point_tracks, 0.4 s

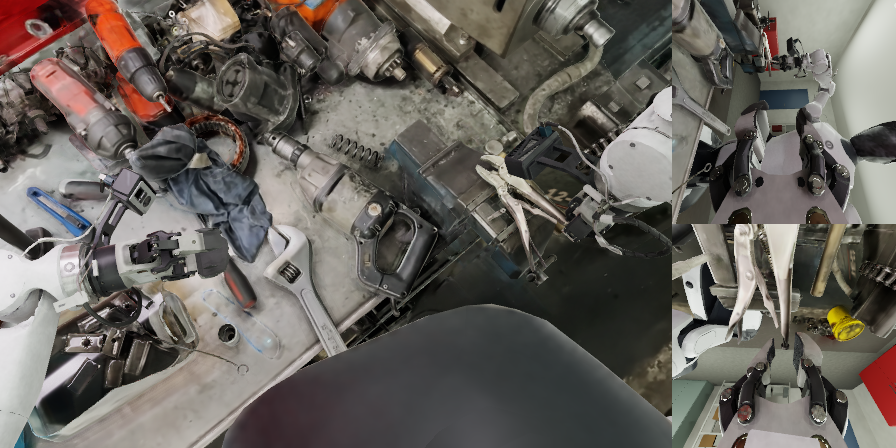R 322 3 801, -1 33 94, 72 -66 24, 26. L -147 26 734, 97 -22 7, 0 -32 -95, 35. Camera 941, 0 -33 -94
0: (617.4, 192.3, 0.688)
1: (566.0, 237.7, 0.796)
2: (587.2, 215.4, 0.807)
10: (118.4, 267.2, 0.725)
11: (211.6, 238.2, 0.708)
12: (220.4, 251.0, 0.760)

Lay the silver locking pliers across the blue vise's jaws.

0: (668.0, 171.1, 0.636)
1: (595.9, 213.8, 0.746)
2: (618.0, 190.1, 0.757)
10: (118.6, 267.3, 0.725)
11: (211.9, 238.2, 0.707)
12: (220.6, 251.3, 0.761)
